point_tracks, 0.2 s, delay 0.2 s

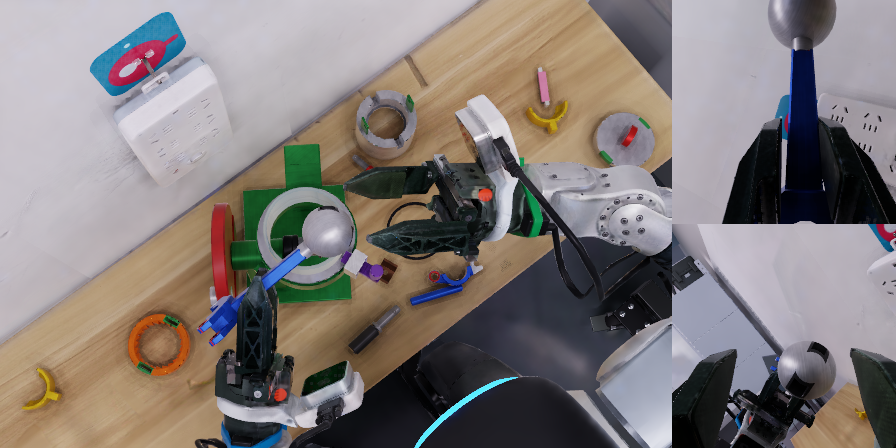R 29 -11 695, -96 5 -28, -26 -59 77, 62. L -61 54 726, 9 -97 -23, 6 -22 97, 17. Camera 1050, 0 -21 -98
0: (510.6, 203.3, 0.729)
1: (389.2, 241.9, 0.663)
2: (358.5, 181.7, 0.727)
10: (252.1, 423.9, 0.753)
11: (264.8, 283.4, 0.744)
12: (258.4, 296.6, 0.708)

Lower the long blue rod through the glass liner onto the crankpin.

0: (510.9, 203.0, 0.730)
1: (389.4, 241.1, 0.664)
2: (359.1, 181.1, 0.727)
10: (255.8, 408.2, 0.752)
11: (267.2, 271.8, 0.727)
12: (264.5, 282.0, 0.705)
